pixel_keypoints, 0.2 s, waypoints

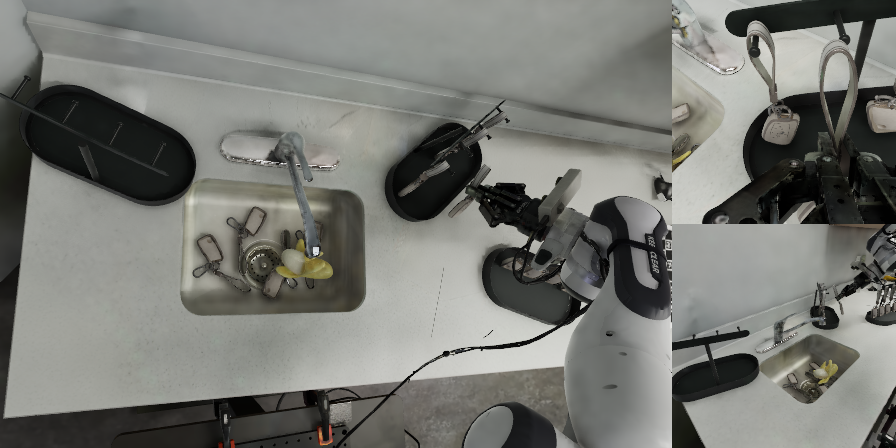R 290 -73 905, -74 -46 49, 67 -56 48, 10. Camera 1018, 36 -16 -92

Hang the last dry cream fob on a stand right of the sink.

R688471508632436504636428499
